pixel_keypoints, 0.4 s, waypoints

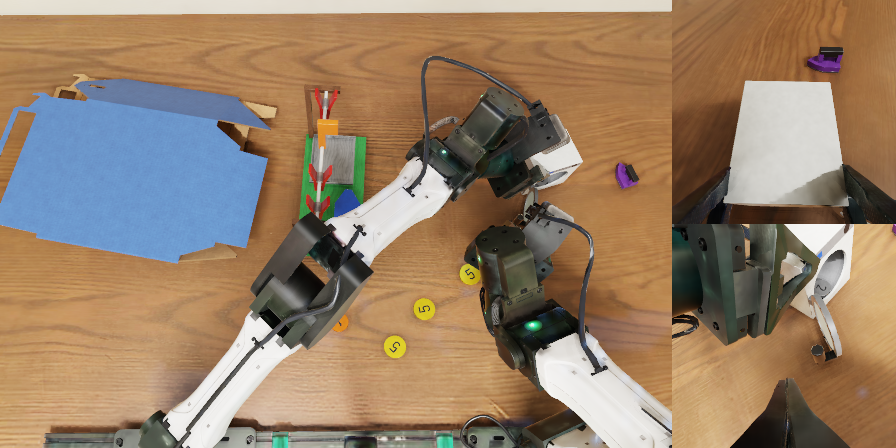R 253 6 834, 23 -55 81, 85 52 11, 0. L 309 -102 884, 79 -7 61, 32 89 -32, 60. Camera 883, 0 -32 -95

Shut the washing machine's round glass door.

R674565535666489531677499530 L647403500706433501685374499
